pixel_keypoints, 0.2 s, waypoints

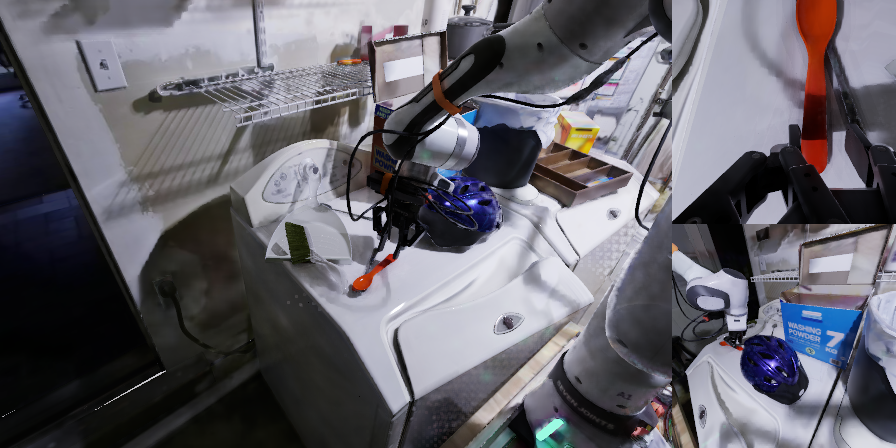R 126 63 817, -25 92 30, -78 -38 50, 38. Camera 561, 2 -81 -58

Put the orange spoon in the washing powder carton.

R569474518563549519545536514
